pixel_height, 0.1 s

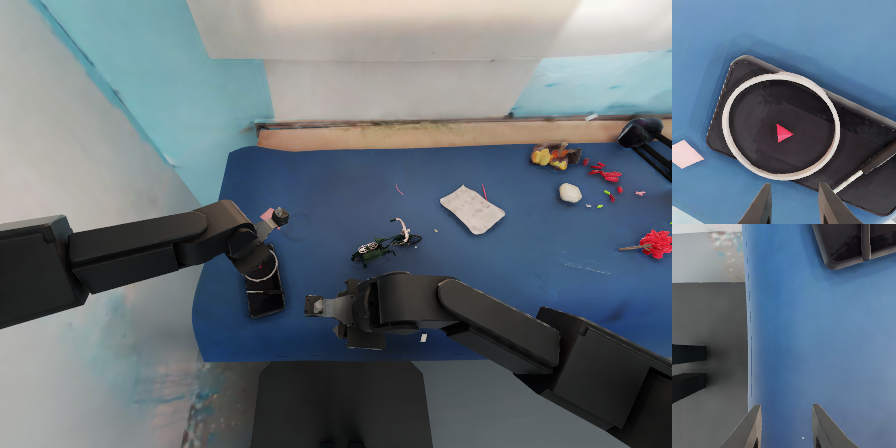R 7 516 93, -47 88 1, 0 -1 100, 26. L -180 554 226, -4 100 3, 68 5 -74, 25. Base. Camera 624, 0 87 50, 100 0 0

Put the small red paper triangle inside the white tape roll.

R339321108500500500499 L237261089500500501501 B500500500
